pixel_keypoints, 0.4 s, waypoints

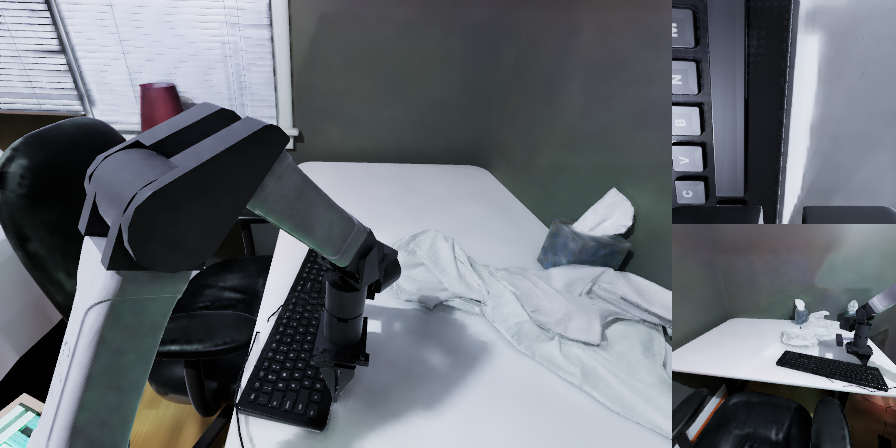R -1 263 521, -6 87 49, 99 11 -9, 0. Camera 507, 3 -86 -51

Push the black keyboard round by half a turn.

R522654470510736477523740475
